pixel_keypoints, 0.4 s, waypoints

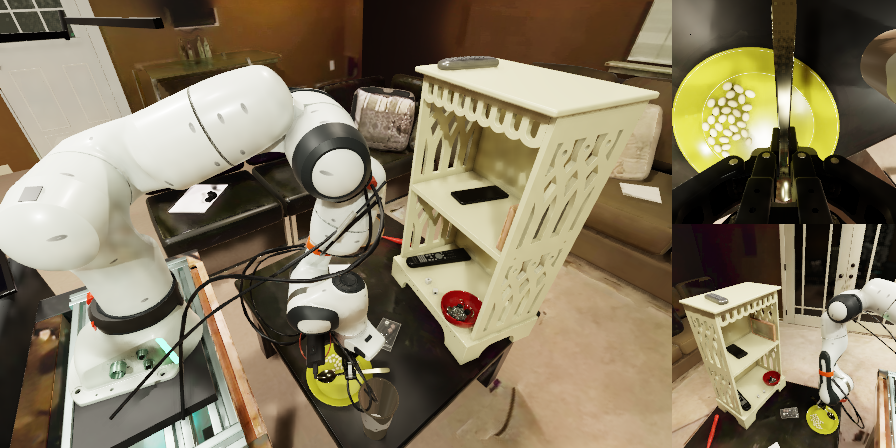R 33 400 882, 2 81 58, 6 58 -81, 9. Camera 915, -2 -81 -59

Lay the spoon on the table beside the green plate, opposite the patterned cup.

R480619626479657606482664619
